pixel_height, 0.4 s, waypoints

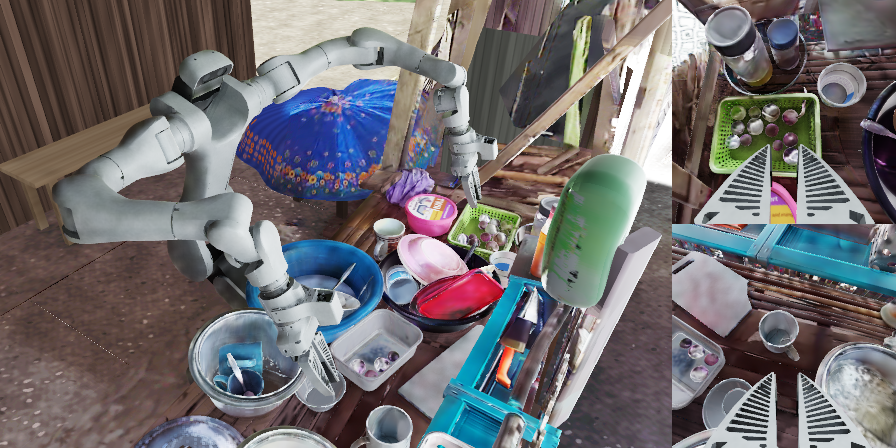R -13 877 728, 39 91 -15, -23 -6 -97, 27. L 425 899 1444, 32 95 -4, -44 11 -89, 34. Base. Camera 1080, 0 56 83, 100 0 0

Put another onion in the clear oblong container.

R329383203500500500501 L481203113497488505499 B500500500
